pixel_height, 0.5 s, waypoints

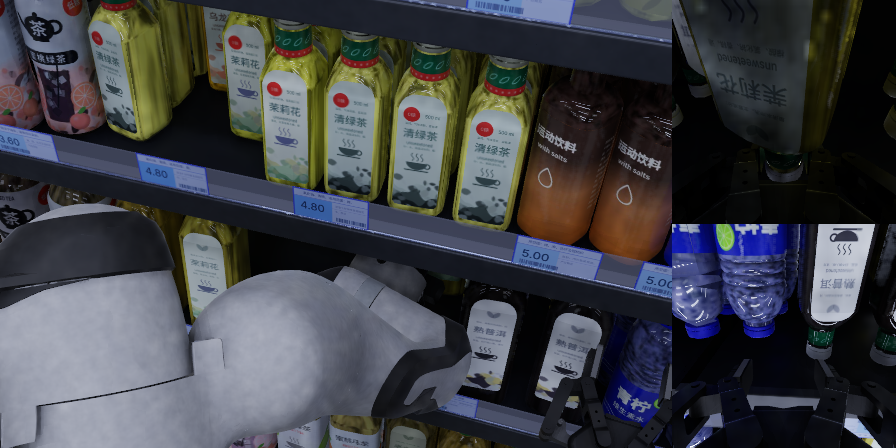R 281 654 473, 35 -24 91, -93 0 36, 56. L 146 652 784, 51 -38 77, -83 1 55, 33. Camera 809, 0 70 72, 100 0 0

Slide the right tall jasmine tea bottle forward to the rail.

R632371155500500500501 L457153168502500499468
